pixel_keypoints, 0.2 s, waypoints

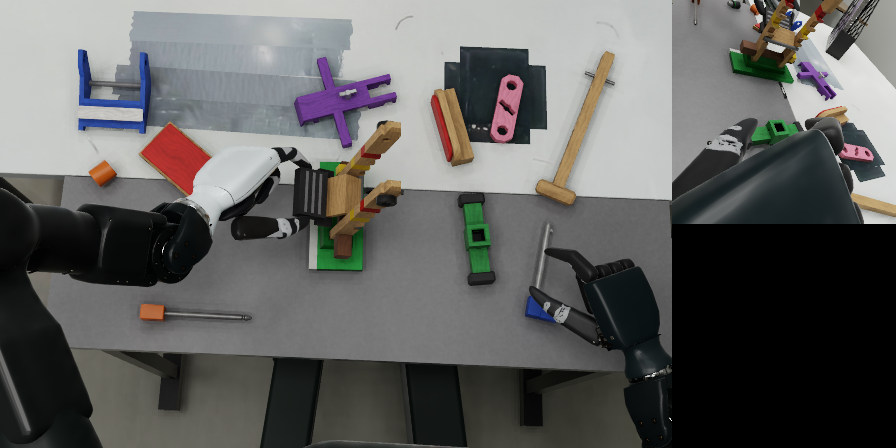R 254 55 1037, -79 -39 47, 32 -92 -23, 42, tips -10 63 197, -4 121 196, -15 81 136, -37 91 130, -58 103 126. L -40 -42 1082, 86 16 49, 4 -97 25, 60, tips 14 41 183, 25 151 188, 33 95 136, 54 101 128, 77 112 122. Camera 1140, 0 -26 -96

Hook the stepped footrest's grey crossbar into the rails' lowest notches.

R797632501694603502715528500t500501500i500499500 L373443540464440514464477525t500500500i500500500
